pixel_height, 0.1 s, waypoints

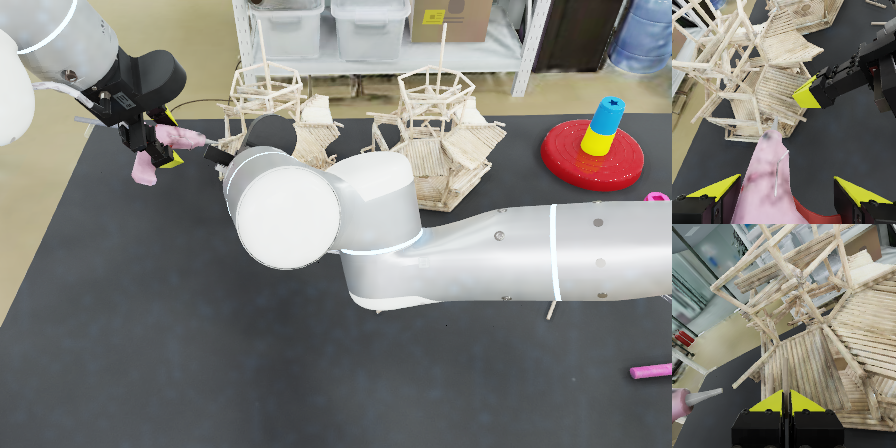R -155 576 646, -29 52 81, 84 54 -5, 3. L -253 516 627, 26 92 30, 25 24 -94, 65. Camera 690, -1 74 67, 100 2 0

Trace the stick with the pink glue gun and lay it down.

R243163114499500499497 L169160159500492495459
